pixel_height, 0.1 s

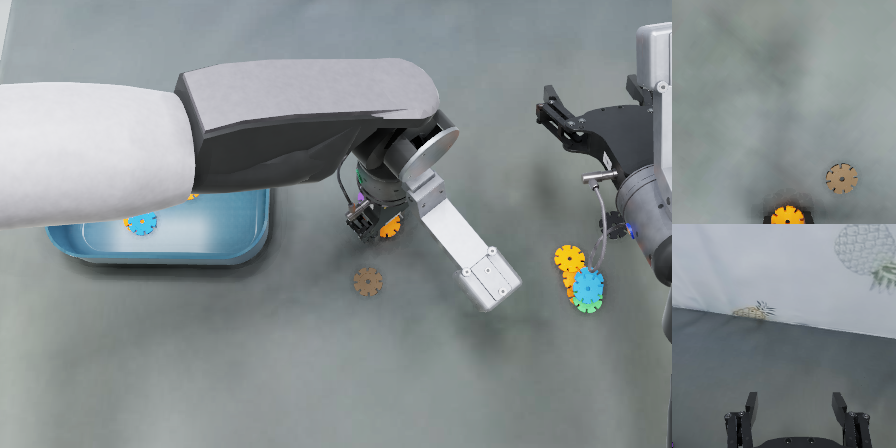R 217 689 314, -11 56 82, 99 1 12, 70. L 29 841 238, 0 100 0, -77 0 -64, 30. Camera 864, -3 96 27, 100 3 0

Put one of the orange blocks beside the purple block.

L387222020500500500495
